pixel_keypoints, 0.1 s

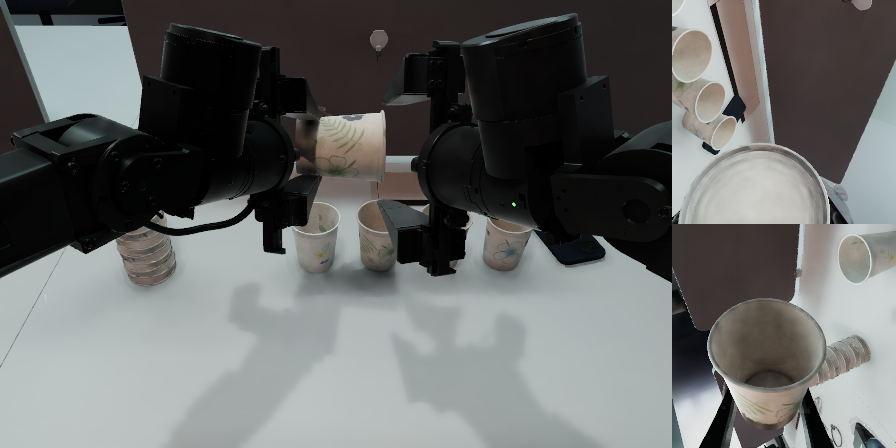R 46 -60 481, -42 -20 88, 0 98 22, 86. L -22 -74 539, 43 -19 88, 1 -98 -22, 56. Camera 583, 0 -76 -65

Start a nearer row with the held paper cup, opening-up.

R616411569537296555534478554 L406403500477331501477439499
